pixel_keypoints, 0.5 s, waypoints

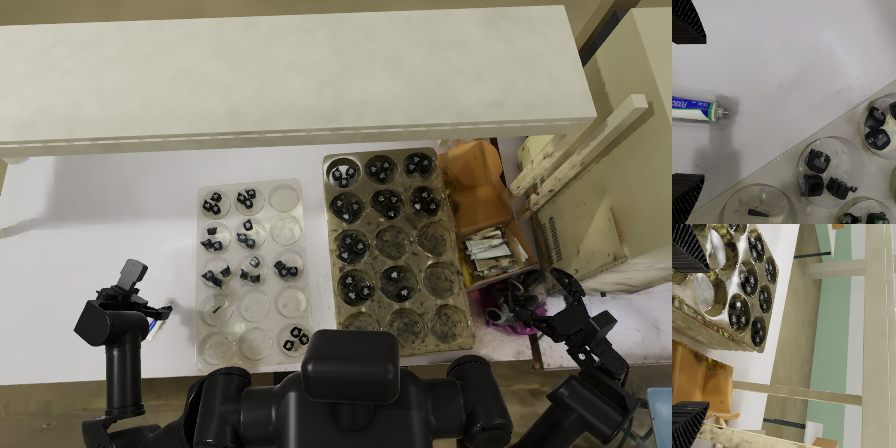R 451 123 1041, -42 -73 55, 90 -42 13, 105. L -532 227 1303, 15 9 99, 90 41 -17, 105. Camera 1406, 0 -35 -94

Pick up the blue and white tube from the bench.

L296632538329659529298625531
